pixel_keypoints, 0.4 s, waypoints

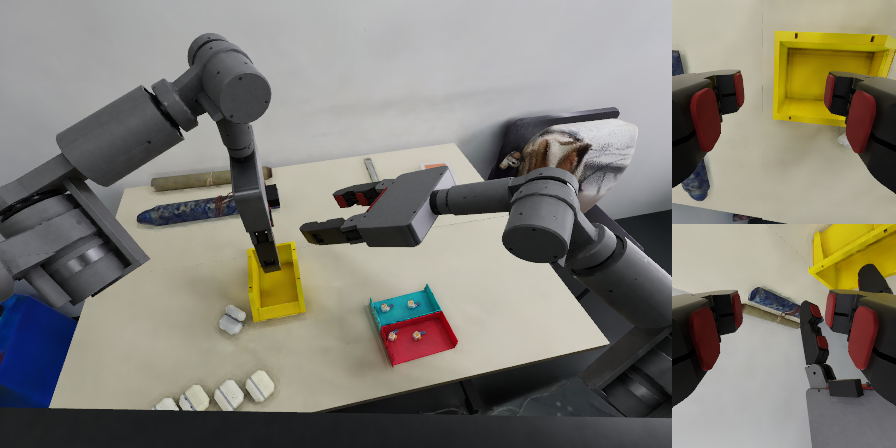R -24 -22 747, -67 5 74, -56 62 -55, 106. L -164 46 781, -2 58 82, 19 80 -56, 106. Base. Camera 1455, -1 -67 -74

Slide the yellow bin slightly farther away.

R527480500505463500474512500 L428501557439573554434510548 B500500500
